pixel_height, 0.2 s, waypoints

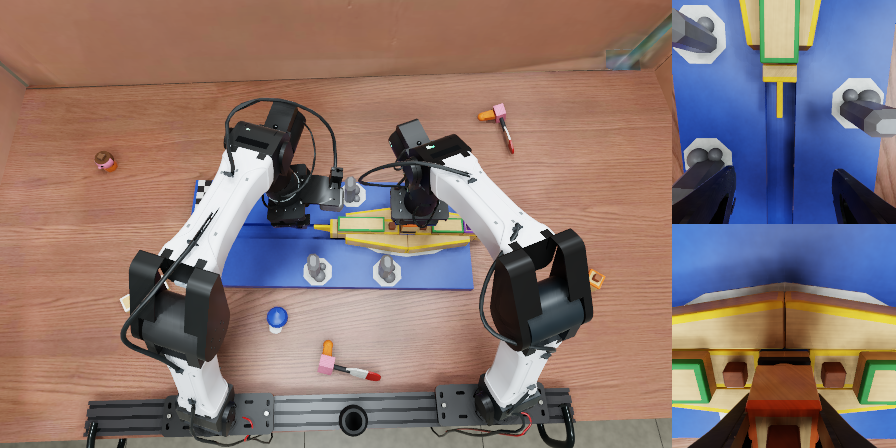R 146 814 318, 0 100 -1, 100 0 -1, 31. L -65 767 317, 23 97 -1, -2 0 -100, 57. Camera 909, 0 93 36, 100 0 0

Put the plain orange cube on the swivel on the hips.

R410220095501500500526 L302212142500500501501
